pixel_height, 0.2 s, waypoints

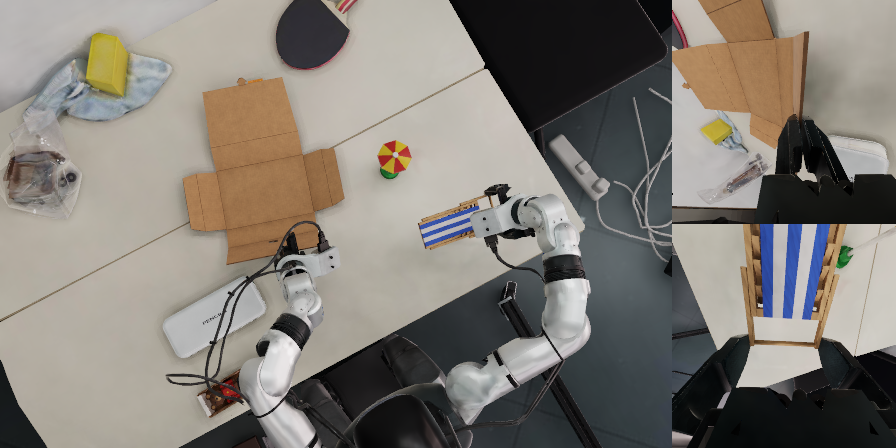R 302 1220 194, -27 95 16, -30 -25 92, 69. L -99 1267 124, -20 86 47, 17 51 -85, 2. Camera 1354, 0 99 14, 100 0 0

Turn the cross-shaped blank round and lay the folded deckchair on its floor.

R493211134500500500488 L271264083494531500498
